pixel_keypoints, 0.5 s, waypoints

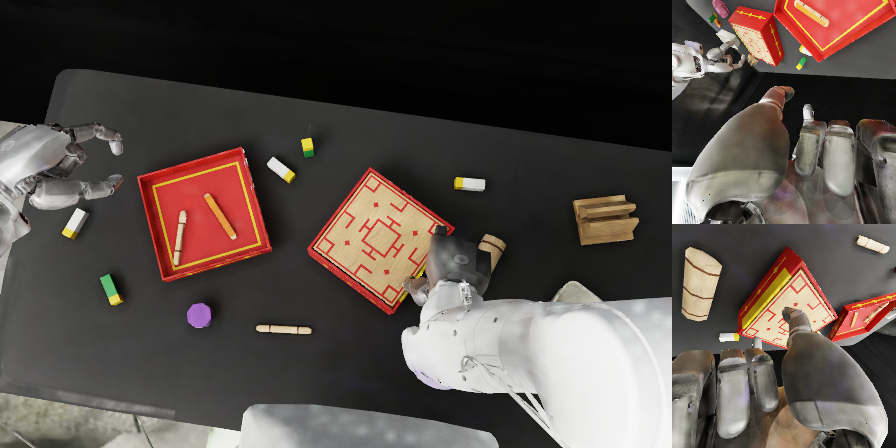R 142 65 908, -7 15 99, -62 77 -16, 57, tips -55 -61 199, -53 -129 199, -26 -77 96, -8 -80 90, 10 -87 79. L -307 -82 820, 64 8 77, -11 -98 19, 29, tips -47 77 194, -46 114 194, -25 79 99, -6 81 93, 14 87 84. Camera 1030, 0 -19 -98

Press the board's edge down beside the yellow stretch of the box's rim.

R609553510605532509574594509t500500500i500500500r500500500 L193389500281386501282440499t500500500i501499500
